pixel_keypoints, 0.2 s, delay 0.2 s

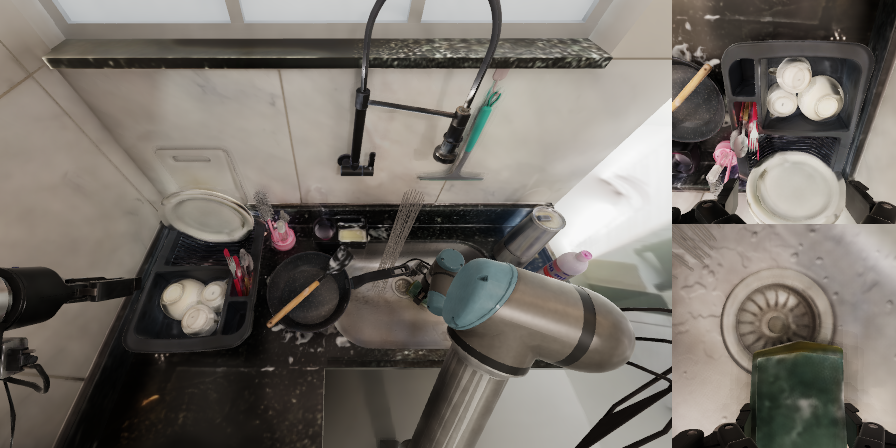R 347 285 1034, 0 57 82, 72 -57 40, 71. L -396 106 461, 2 10 99, -100 2 1, 88. Camera 866, 0 -57 -82

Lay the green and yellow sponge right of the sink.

R597588487585610499590601478
